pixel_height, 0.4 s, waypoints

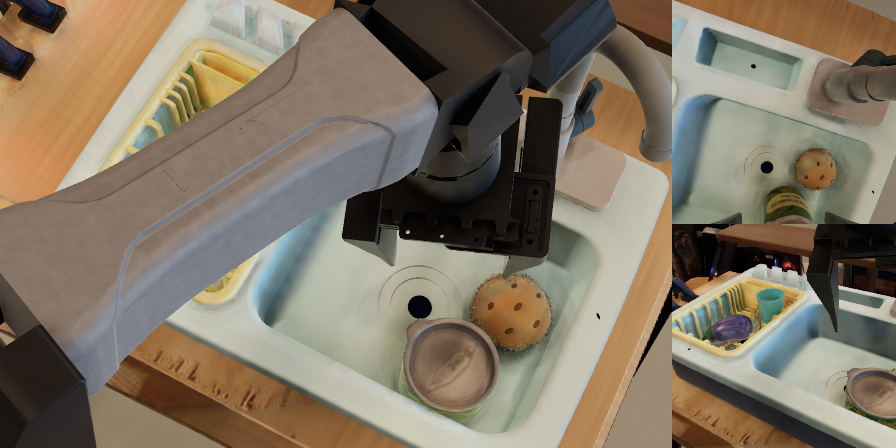R 73 664 256, 14 98 17, 98 -11 -16, 71. Camera 791, 0 92 39, 100 0 0

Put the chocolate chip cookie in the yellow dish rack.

R476281093496469492501
